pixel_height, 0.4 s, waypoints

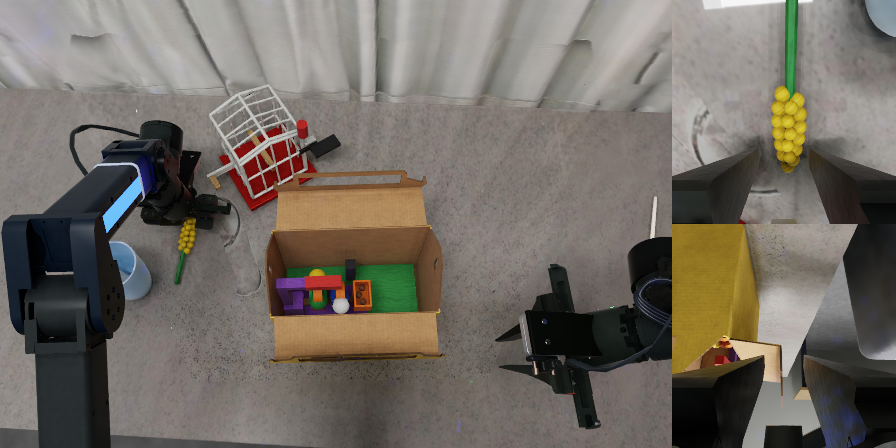R 191 632 101, -70 71 -2, 3 0 -100, 29. L -273 859 366, 1 100 7, -99 1 11, 42. Camera 873, -2 92 39, 100 2 0

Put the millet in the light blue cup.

R509353241500500500500 L192222015501500500496
